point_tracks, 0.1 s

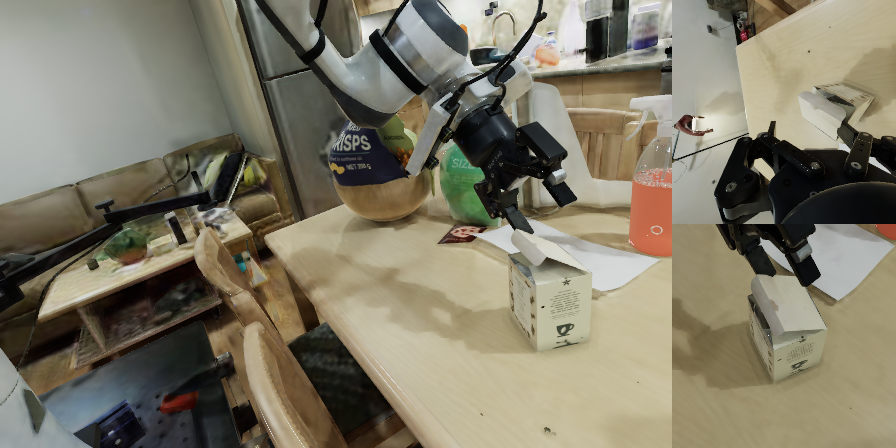R 265 -3 486, 40 84 -36, -7 42 91, 88. Camera 416, -23 -89 -39
0: (494.8, 147.8, 0.529)
1: (574.5, 201.7, 0.437)
2: (525.0, 238.5, 0.535)

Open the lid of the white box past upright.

0: (495.5, 152.7, 0.536)
1: (571.8, 205.1, 0.441)
2: (526.2, 242.6, 0.538)
